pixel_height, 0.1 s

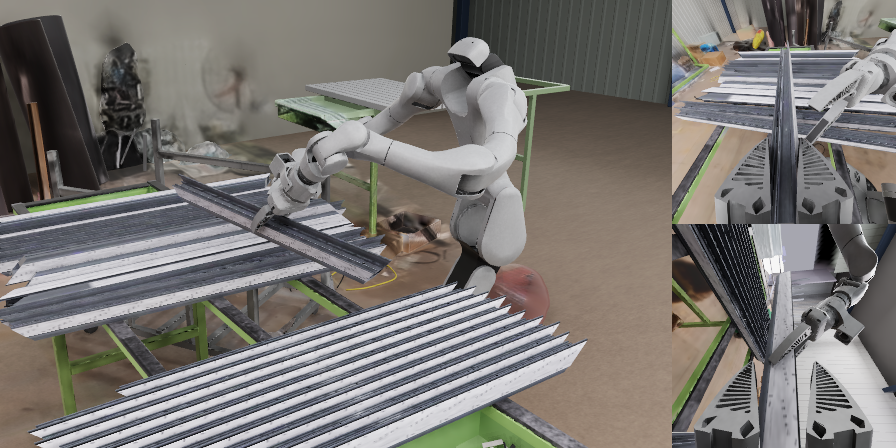R -166 598 1729, -15 6 -99, -6 -100 -6, 99. L -186 614 1669, -50 71 50, 75 6 66, 52. Camera 955, 0 34 94, 100 0 0

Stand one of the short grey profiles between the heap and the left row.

R285210354501500499499 L264225341500500500461
